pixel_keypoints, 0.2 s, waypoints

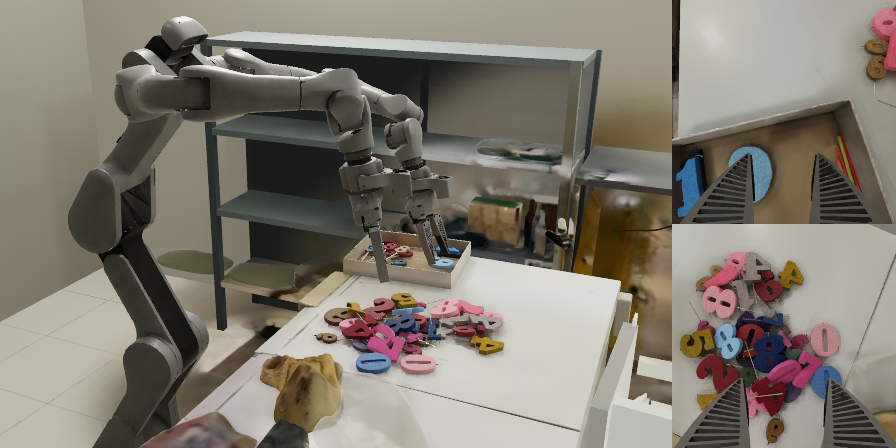R 99 94 1635, 21 93 30, -1 31 -95, 88. L 273 81 2049, 28 95 14, -56 28 -78, 69. Camera 832, 0 -94 -34

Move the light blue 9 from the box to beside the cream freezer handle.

R535487500545551502547580498 L589478510594549509610533511
